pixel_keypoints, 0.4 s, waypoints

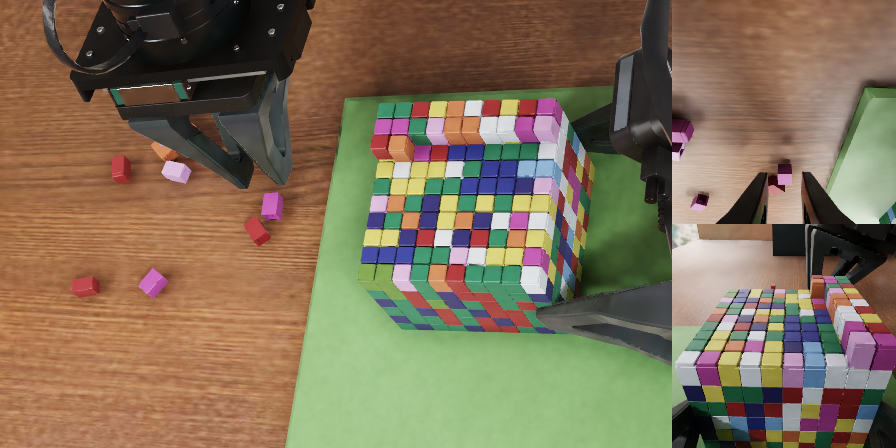R 105 1 757, -86 7 51, 16 -91 38, 81. L -36 -30 838, 32 67 67, 93 -6 -37, 18. Camera 698, -37 -41 -83

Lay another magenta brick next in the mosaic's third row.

R922473500731659501754354499 L339140511472416508393425510
